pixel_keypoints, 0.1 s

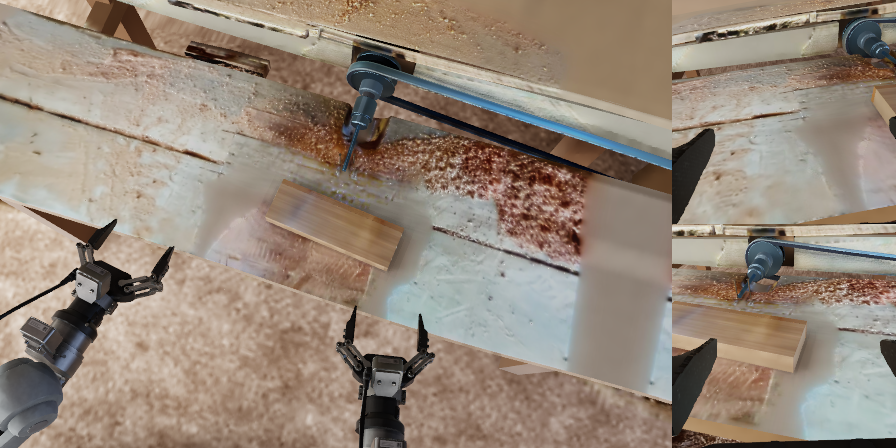R 81 135 941, 11 -83 54, 99 11 -3, 100. L -309 13 975, 41 -75 52, 90 41 -11, 100. Camera 1073, 0 -27 -96

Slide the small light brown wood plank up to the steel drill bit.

R546736503514620504586630504 L272599503348535504288490503
